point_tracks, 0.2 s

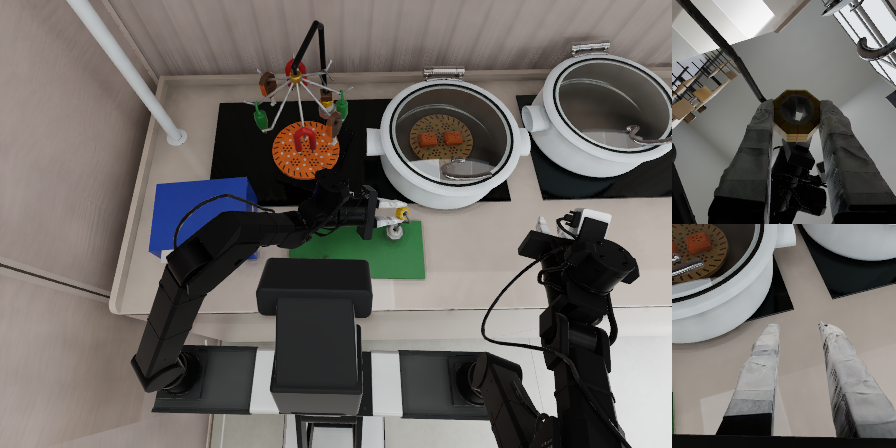R 389 -2 644, 27 -65 71, 96 26 -13, 28. L 134 -25 763, 96 -2 29, 9 -93 -36, 27. Camera 844, -1 -37 -93
0: (562.8, 272.1, 0.559)
1: (537.3, 219.3, 0.647)
2: (564.5, 226.3, 0.641)
10: (345.5, 212.9, 0.728)
11: (400.4, 201.7, 0.754)
12: (397.0, 222.5, 0.771)

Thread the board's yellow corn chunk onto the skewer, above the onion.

0: (562.9, 272.1, 0.559)
1: (537.4, 219.4, 0.648)
2: (564.6, 226.3, 0.642)
10: (347.7, 211.6, 0.712)
11: (402.1, 202.8, 0.745)
12: (398.6, 218.4, 0.760)
